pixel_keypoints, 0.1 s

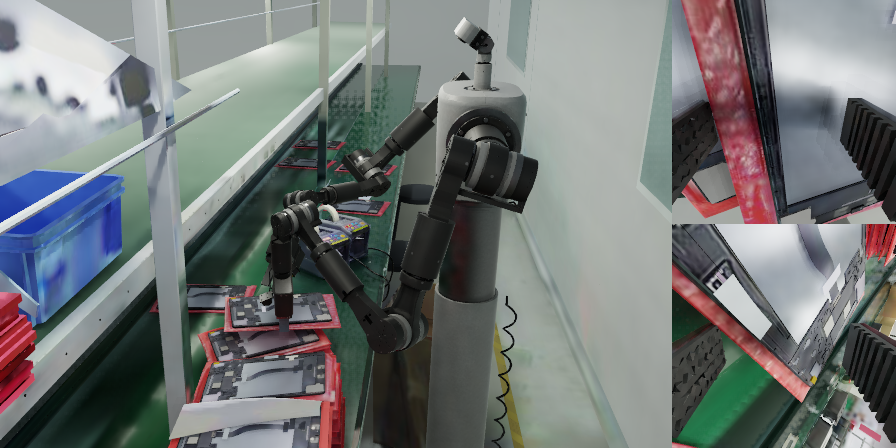R -175 170 1807, -35 85 -39, -28 -50 -82, 63. L -131 234 1667, -2 82 57, -12 -57 82, 64. Camera 930, 0 -94 -34

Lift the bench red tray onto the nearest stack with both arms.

R451538494438604491428586494 L445586495445625493447658497
